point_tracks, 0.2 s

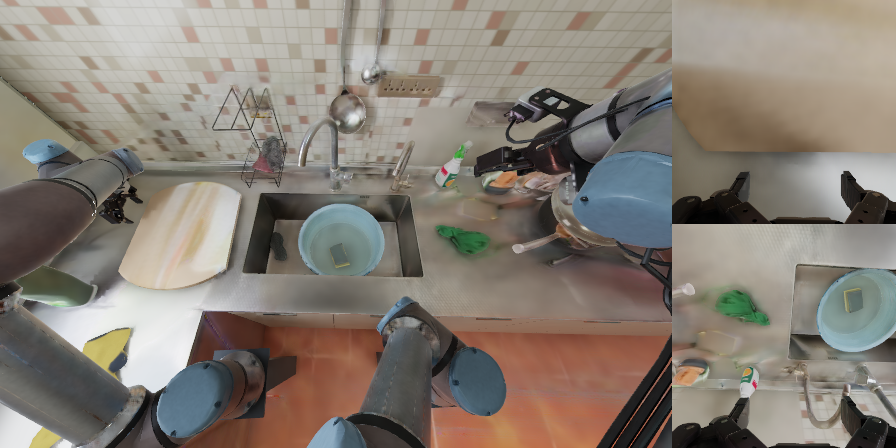R 335 -111 466, -4 3 100, -100 2 -4, 88. L -770 -43 858, 0 49 87, 4 87 -49, 87. Camera 966, 0 -49 -87
0: (554.9, 150.4, 0.346)
1: (521.4, 170.8, 0.468)
2: (471.3, 171.2, 0.464)
10: (107.5, 193.9, 0.753)
11: (129.6, 225.1, 0.831)
12: (140.8, 201.4, 0.884)

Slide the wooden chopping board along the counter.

10: (115.5, 198.1, 0.774)
11: (136.4, 228.2, 0.852)
12: (147.0, 204.8, 0.905)
